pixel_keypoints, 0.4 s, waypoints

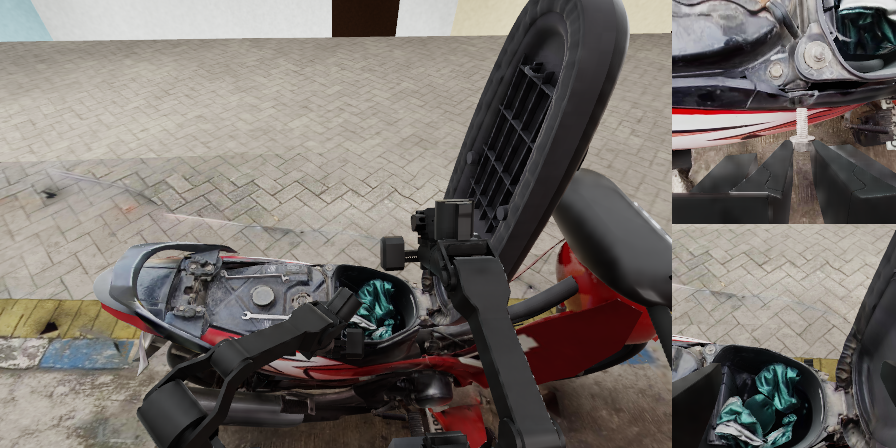R 172 44 696, -7 -13 99, 100 -4 7, 86. L -31 295 807, 1 44 90, 100 3 -3, 8. Camera 1041, 1 -69 -73

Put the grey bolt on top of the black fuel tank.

R604551500557533500607530500 L452607577461625567453625566
